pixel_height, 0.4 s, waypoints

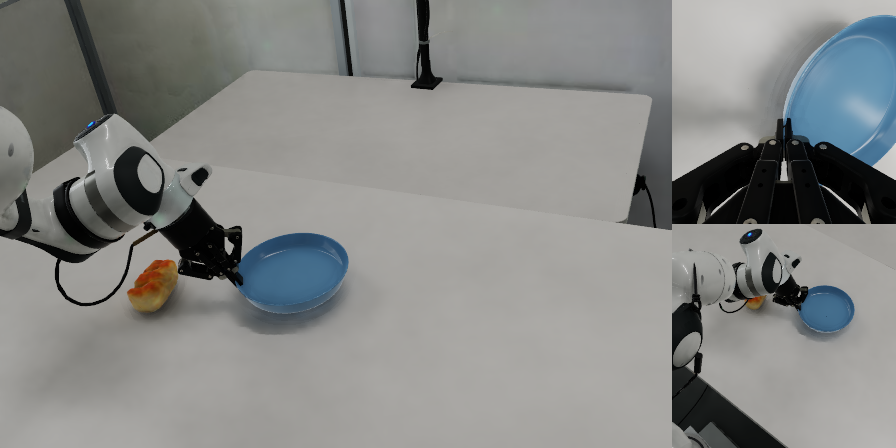R -255 677 877, 40 92 7, 91 -40 13, 3. Camera 731, -7 55 83, 99 12 0

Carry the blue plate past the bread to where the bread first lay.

R139320061499537499497
